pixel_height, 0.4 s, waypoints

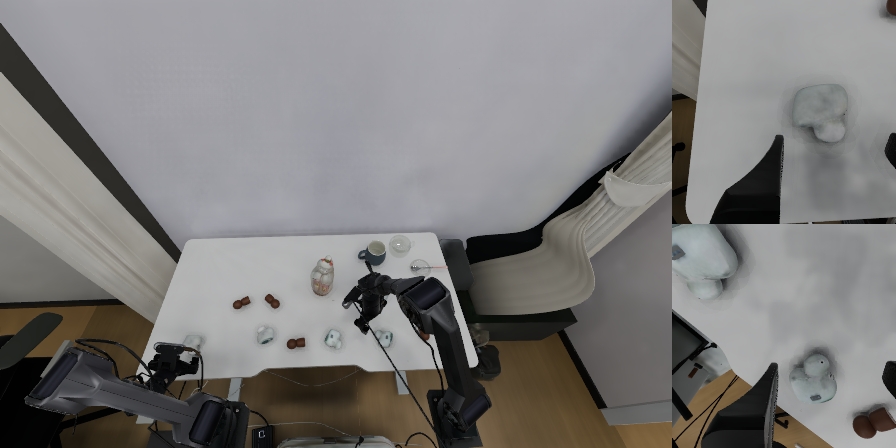R 133 981 346, 9 98 -18, 61 8 79, 90. L -510 998 236, -8 74 67, 99 15 -5, 86. Camera 1057, 0 78 63, 100 -1 0

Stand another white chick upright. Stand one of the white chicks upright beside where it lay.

R374326072486482472501 L185355058517494490501
